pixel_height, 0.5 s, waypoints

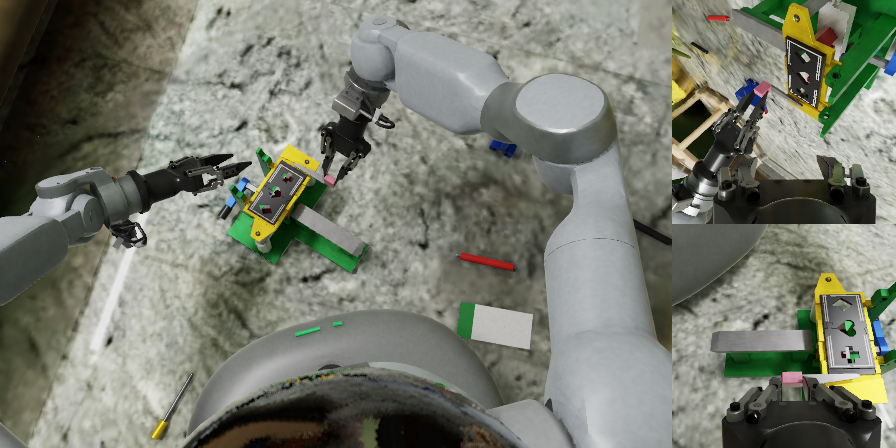R -9 1093 360, -27 87 -41, -84 -1 54, 22. L -176 1005 364, 79 41 45, -60 66 45, 66. Camera 1261, 0 97 24, 100 0 0

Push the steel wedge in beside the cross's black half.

R331178162499501501478 L237161256500500500499
